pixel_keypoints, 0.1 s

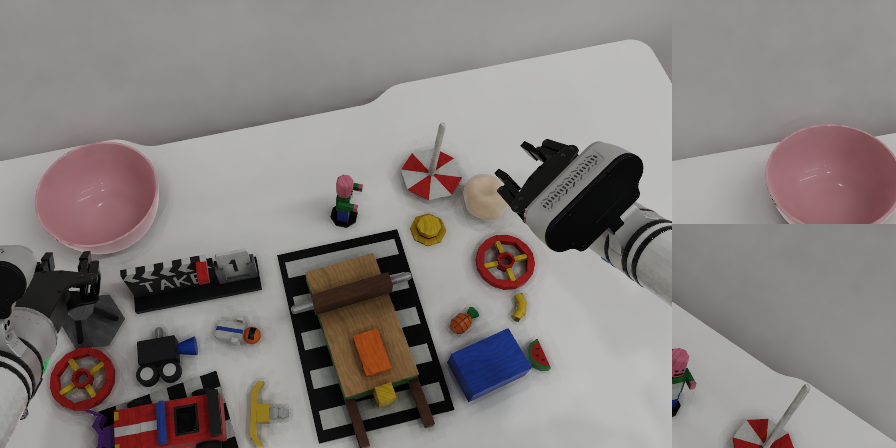R 202 -63 754, -32 -42 85, 68 -73 -11, 34. L -282 43 721, -9 -39 92, 100 -3 9, 32. Camera 804, 0 -46 -89

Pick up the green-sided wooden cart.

R740477487657458495683403498 L189655488253581496206581497
